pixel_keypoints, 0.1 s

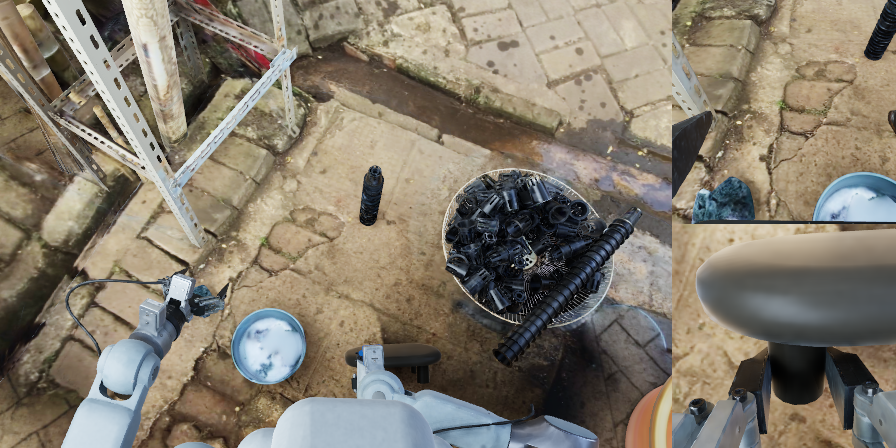R 80 388 1332, -2 18 98, 100 -6 3, 31. L -288 117 1187, 28 -47 84, 94 30 -14, 101. Camera 1519, 1 -39 -92

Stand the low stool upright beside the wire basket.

R536727502525712503533710502
